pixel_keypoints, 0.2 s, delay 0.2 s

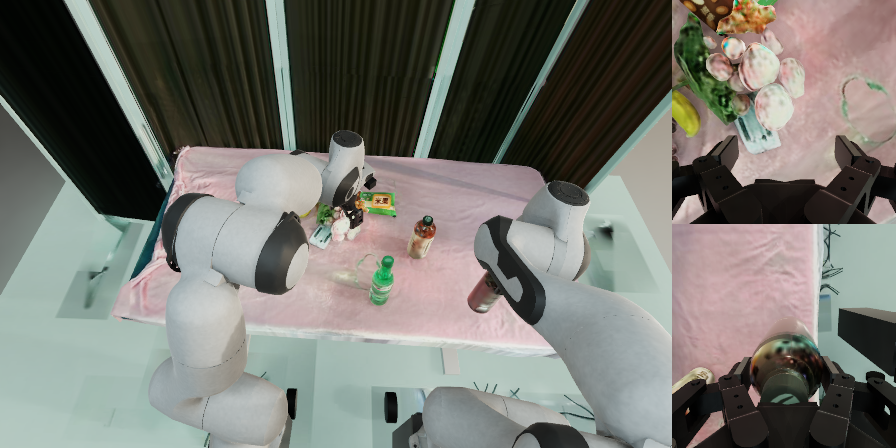R 397 132 933, -2 57 82, -11 82 -57, 58. L 20 -22 1163, -2 54 84, 66 64 -39, 85. Camera 1098, 2 -57 -82

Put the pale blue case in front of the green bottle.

R681543500660569488662591512 L487463505500509510476486502
